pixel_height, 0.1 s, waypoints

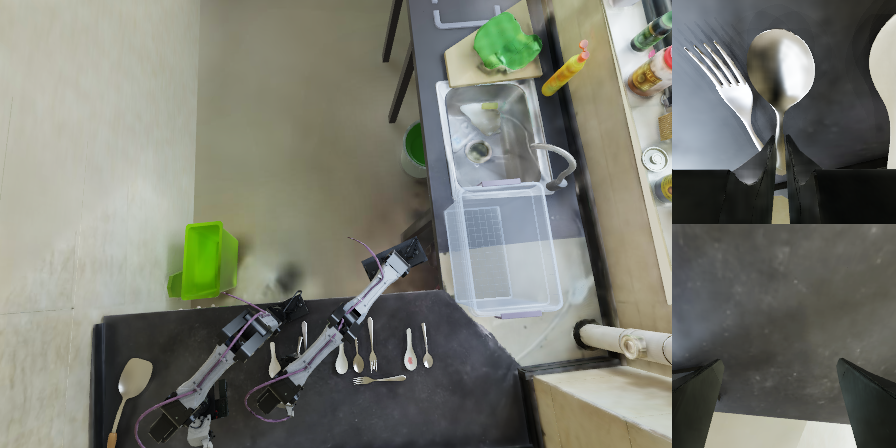R -385 1215 -313, 8 96 -27, -98 2 -22, 86. L -133 1317 -235, 2 100 0, -99 2 15, 6. Camera 1348, 0 99 17, 100 0 0

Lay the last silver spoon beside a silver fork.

R212390132501499501501 L292356040496475500494
